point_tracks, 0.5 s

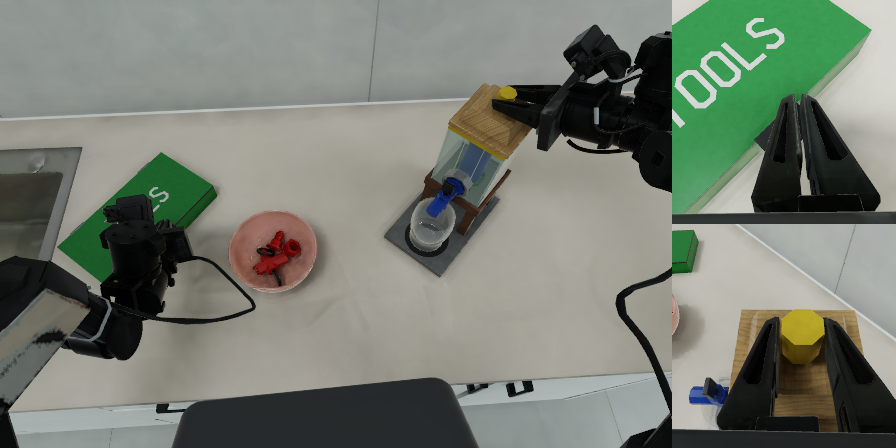R 229 -168 579, -72 -38 58, 64 -68 36, 22. L -286 4 722, -15 -52 84, 98 -16 8, 3. Camera 722, 0 -47 -88
0: (605.0, 120.0, 0.509)
1: (499.8, 107.6, 0.571)
2: (515.5, 89.5, 0.586)
10: (149.3, 269.9, 0.621)
11: (171.3, 225.1, 0.723)
12: (157.3, 227.3, 0.721)

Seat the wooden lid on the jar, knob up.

0: (603.5, 120.6, 0.511)
1: (495.2, 112.7, 0.570)
2: (517.7, 86.9, 0.591)
10: (149.3, 270.0, 0.621)
11: (171.1, 225.1, 0.723)
12: (157.6, 227.3, 0.721)
